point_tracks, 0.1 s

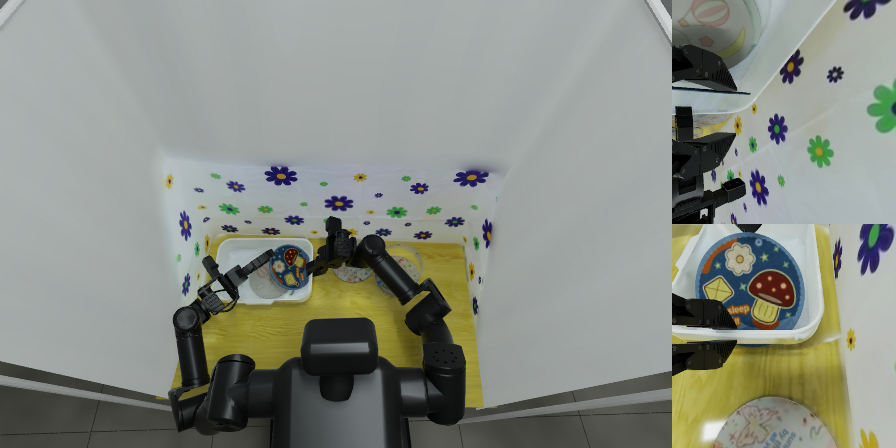R -87 175 1374, -46 44 77, 89 22 40, 14. L -236 112 1323, 65 -45 61, 47 -40 -79, 57. Camera 1349, -1 -49 -87
0: (326.6, 259.9, 1.281)
1: (307.8, 271.0, 1.367)
2: (316.4, 272.6, 1.381)
10: (241.5, 273.7, 1.250)
11: (272.7, 252.0, 1.293)
12: (265.6, 259.3, 1.354)

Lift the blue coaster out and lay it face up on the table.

0: (326.6, 259.9, 1.281)
1: (308.7, 271.2, 1.368)
2: (315.5, 272.4, 1.379)
10: (245.2, 276.1, 1.255)
11: (275.7, 253.3, 1.285)
12: (272.2, 261.3, 1.348)
